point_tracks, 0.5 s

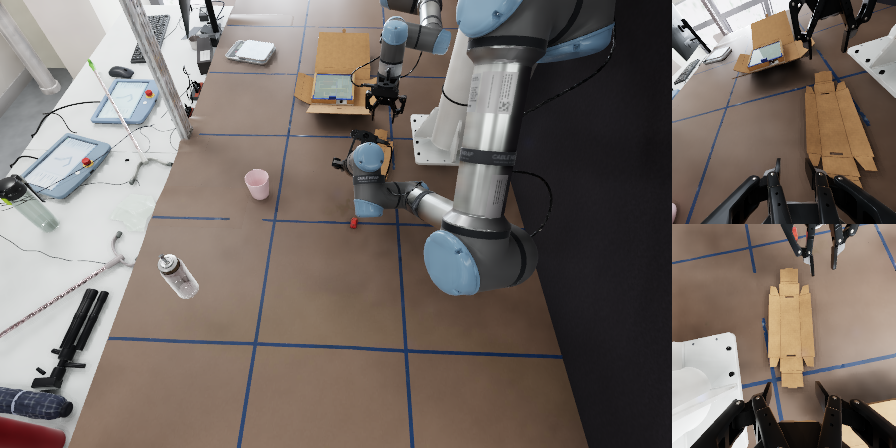R 170 -377 1392, -4 70 71, -97 -18 13, 69. L 45 -182 1295, -13 -3 99, 96 25 13, 41. Camera 1020, -1 -57 -82
0: (387.2, 88.3, 1.307)
1: (395.1, 121.6, 1.386)
2: (370.8, 118.1, 1.398)
10: (355.6, 165.7, 1.176)
11: (357.9, 172.2, 1.299)
12: (340.6, 167.4, 1.291)

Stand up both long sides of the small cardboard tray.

0: (386.0, 97.5, 1.340)
1: (393.9, 129.5, 1.420)
2: (369.9, 126.0, 1.432)
10: (355.6, 165.6, 1.176)
11: (364.4, 174.0, 1.302)
12: (334.0, 165.5, 1.288)
